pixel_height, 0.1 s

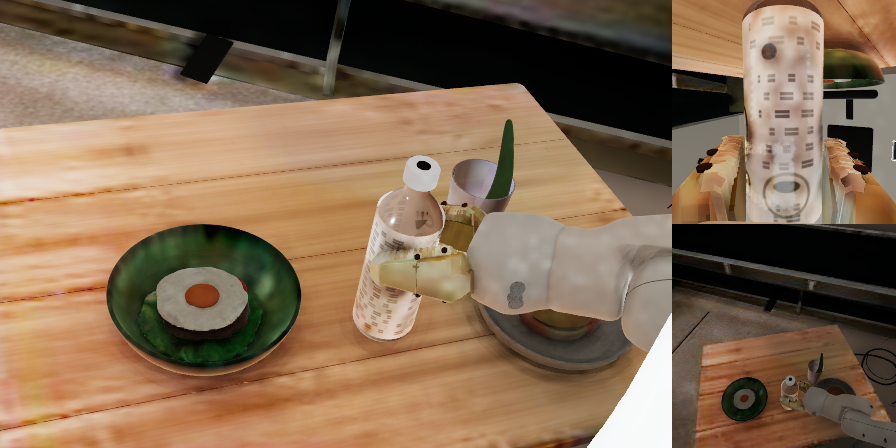R 133 570 613, -90 25 36, -37 0 -93, 70. Camera 704, 9 67 74, 99 -13 0

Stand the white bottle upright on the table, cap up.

R393245130500500500471
